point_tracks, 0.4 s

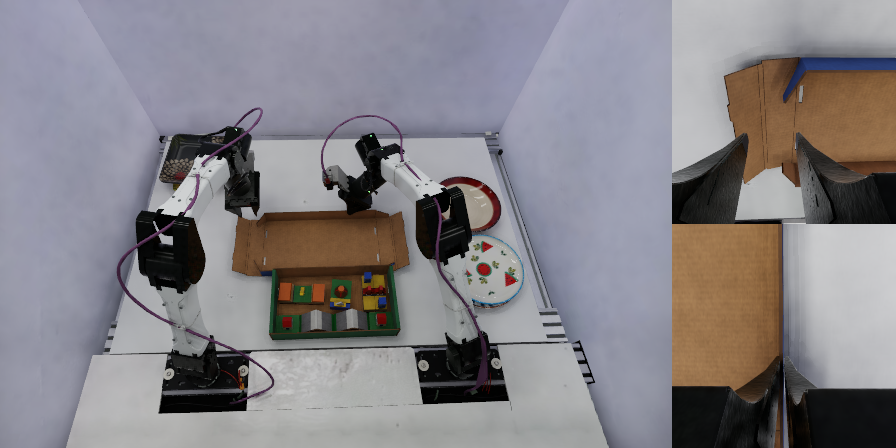R 38 -39 1086, -61 47 63, -4 -82 57, 2. L -242 -36 1012, 1 29 96, 100 -6 1, 38. Camera 953, 1 -51 -86
0: (376.7, 188.7, 1.010)
1: (349.2, 213.6, 1.079)
2: (348.7, 207.5, 1.092)
10: (236.1, 194.5, 0.898)
11: (258.3, 210.1, 1.013)
12: (237.2, 211.3, 1.012)

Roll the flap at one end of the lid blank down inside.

0: (376.8, 188.6, 1.010)
1: (349.2, 213.3, 1.080)
2: (348.7, 207.9, 1.091)
10: (201.6, 209.8, 0.880)
11: (234.5, 222.3, 0.990)
12: (212.8, 225.2, 0.998)
